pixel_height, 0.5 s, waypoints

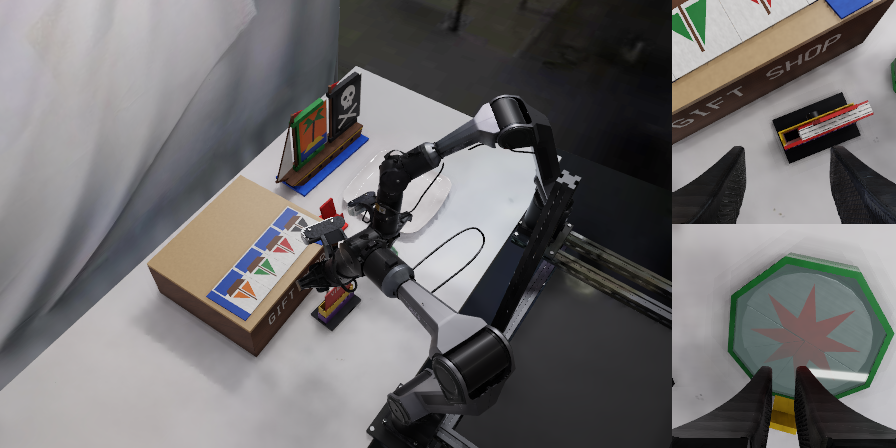R 105 1108 775, -6 98 -20, 75 18 63, 12. L -14 957 612, -25 89 37, 88 6 47, 47. Camera 1158, 0 79 61, 100 0 0

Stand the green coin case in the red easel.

R379249047506511488550 L329275200500500500499
